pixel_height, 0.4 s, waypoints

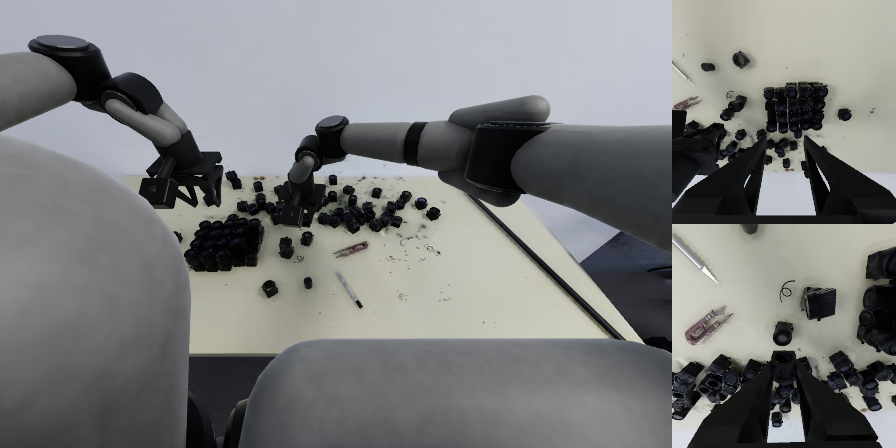R -78 432 436, 0 100 0, -99 0 14, 25. L -258 306 357, 0 100 0, -100 0 0, 44. Base. Camera 510, 0 72 69, 100 0 0

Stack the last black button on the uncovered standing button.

R305222071500499500497 L206201204500500500501 B500500500
